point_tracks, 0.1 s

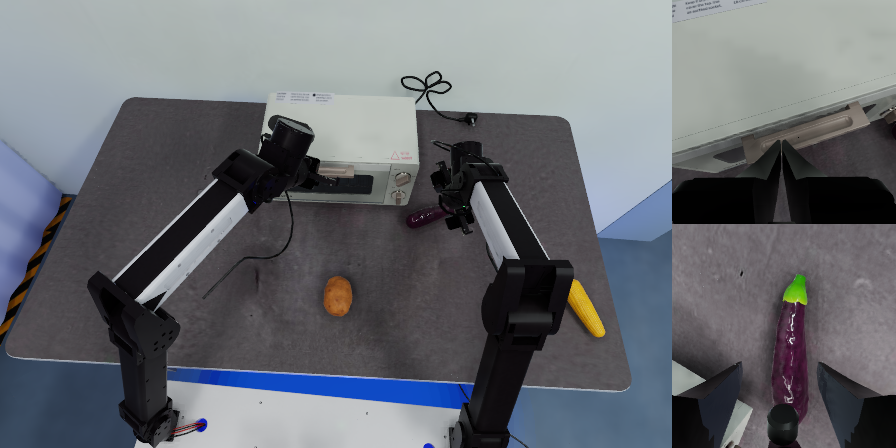R 262 -49 919, 2 12 99, 30 95 -12, 59. L -59 -118 787, 23 -23 94, 94 31 -15, 2. Camera 865, 0 -47 -88
0: (459.0, 193.7, 0.800)
1: (438.8, 188.3, 0.924)
2: (449.7, 219.1, 0.914)
10: (286.9, 173.2, 0.674)
11: (312.4, 168.7, 0.786)
12: (302.5, 165.6, 0.789)

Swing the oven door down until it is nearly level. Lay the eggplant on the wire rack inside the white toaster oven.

0: (462.2, 198.2, 0.804)
1: (432.8, 195.2, 0.926)
2: (444.1, 225.1, 0.917)
10: (289.4, 174.6, 0.698)
11: (314.0, 169.5, 0.809)
12: (304.6, 166.6, 0.812)
